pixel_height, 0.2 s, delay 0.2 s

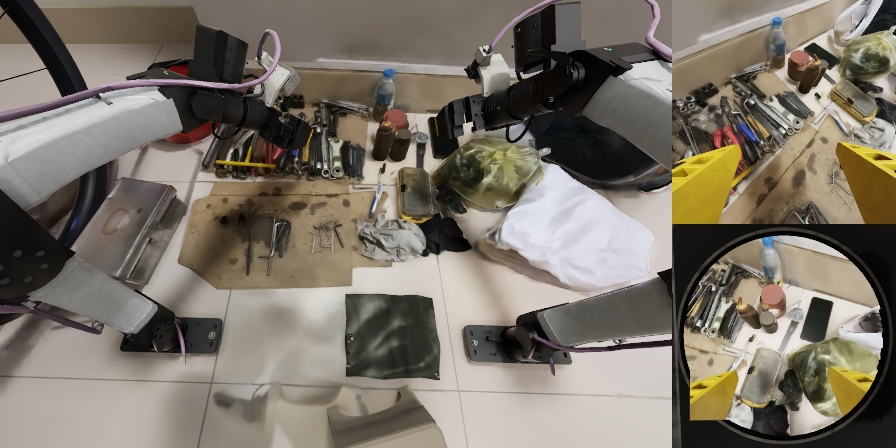R 263 387 439, -19 79 58, 95 1 30, 94. L -102 398 448, 56 67 50, 72 -8 -69, 94. Camera 613, -1 89 46, 100 1 0

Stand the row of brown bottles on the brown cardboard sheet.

R451121208506496501500 L319115214512518492500
